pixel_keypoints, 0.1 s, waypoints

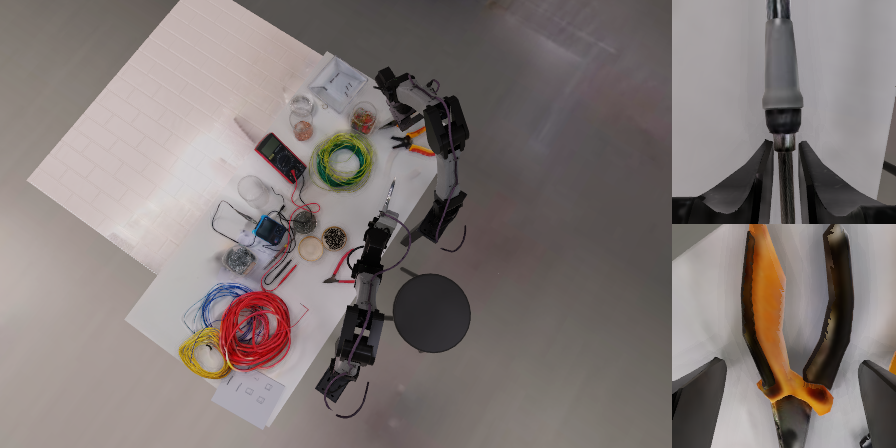R 242 -386 1427, 44 -1 90, 40 90 -19, 76. L 148 5 1327, 29 -68 67, 93 37 -3, 14. Camera 1351, 0 -18 -98

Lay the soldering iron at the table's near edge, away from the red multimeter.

R556331502559325503572362502 L534543512545508515540504515
